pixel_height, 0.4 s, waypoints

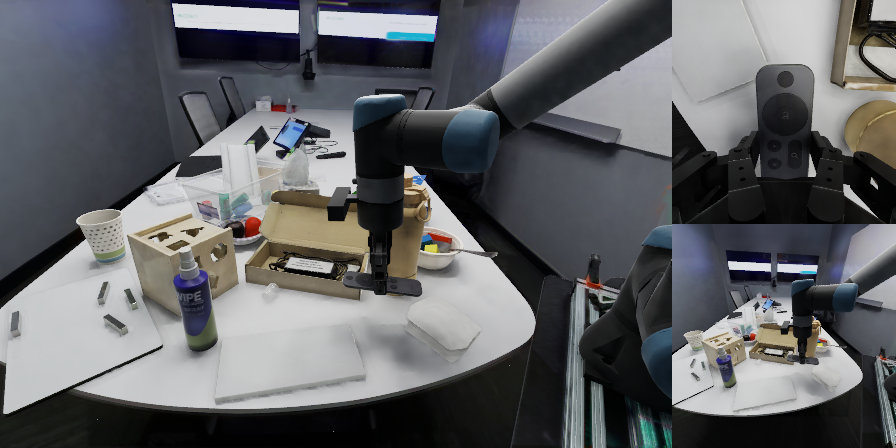R 92 336 484, 10 99 -1, 16 0 99, 44. Camera 446, 1 43 90, 100 -3 0

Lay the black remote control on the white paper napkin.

R446301062500513499460
